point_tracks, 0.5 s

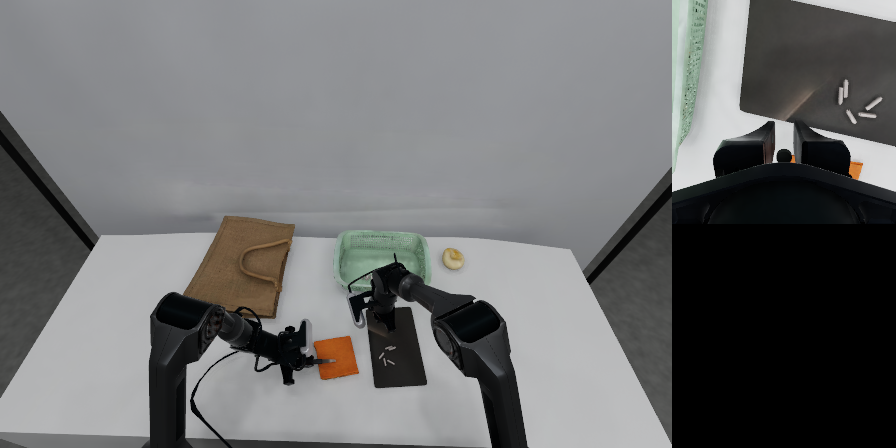R 117 251 984, -2 60 80, 25 78 -58, 15. L -74 366 956, 62 48 61, -6 -75 66, 13. Camera 989, -2 -67 -74
0: (384.5, 296.4, 0.888)
1: (376.8, 309.7, 0.994)
2: (380.8, 321.4, 0.974)
10: (275.7, 349.1, 0.882)
11: (308.3, 355.1, 0.966)
12: (308.5, 367.3, 0.945)

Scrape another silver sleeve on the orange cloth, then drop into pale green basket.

0: (379.0, 339.8, 0.865)
1: (370.6, 355.2, 0.962)
2: (381.4, 363.6, 0.946)
10: (275.7, 349.1, 0.882)
11: (308.4, 357.4, 0.962)
12: (308.5, 364.9, 0.949)
